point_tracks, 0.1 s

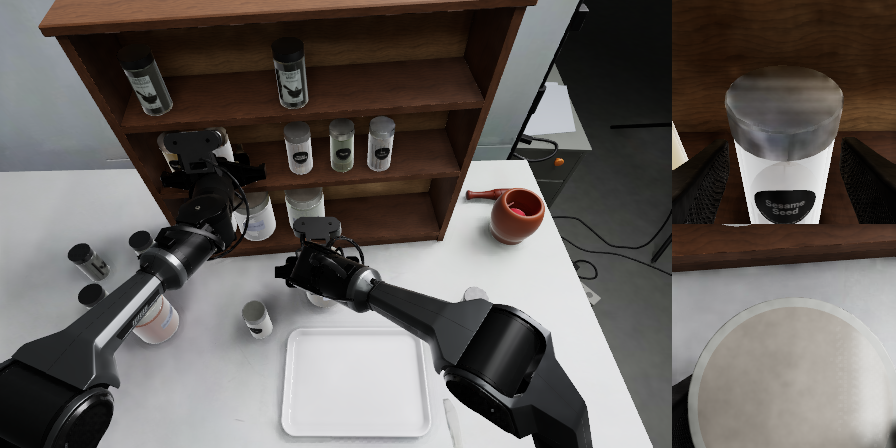R -23 92 774, 2 13 99, 100 0 -2, 79. L -201 -123 701, -8 -62 78, 100 -8 4, 60. Camera 778, -2 -58 -81
0: (320.7, 270.9, 0.655)
1: (298.5, 271.6, 0.775)
2: (349.9, 271.5, 0.773)
10: (209.4, 191.9, 0.607)
11: (244.1, 152.1, 0.703)
12: (197.6, 155.5, 0.700)

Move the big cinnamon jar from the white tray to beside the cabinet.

0: (321.9, 269.1, 0.660)
1: (310.5, 268.5, 0.779)
2: (340.4, 268.7, 0.778)
10: (209.2, 191.8, 0.607)
11: (244.1, 152.0, 0.703)
12: (197.5, 155.4, 0.700)
